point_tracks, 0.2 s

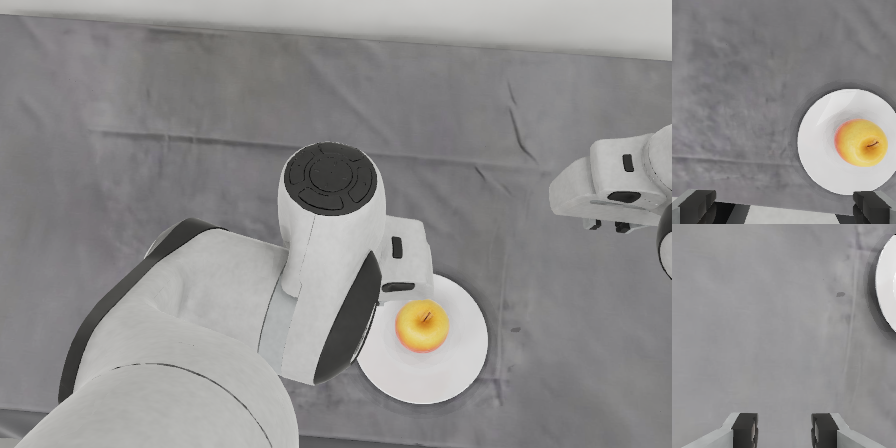R 340 -2 920, -19 40 89, -98 -10 -17, 30. L -1 80 803, 1 41 91, 100 -2 0, 78. Camera 951, 0 -40 -92
0: (666.2, 178.3, 0.813)
1: (627.3, 224.7, 0.924)
2: (590.5, 220.5, 0.916)
10: (333.5, 257.2, 0.694)
11: (379.8, 296.6, 0.803)
12: (289.6, 298.3, 0.803)

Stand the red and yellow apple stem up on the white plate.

done
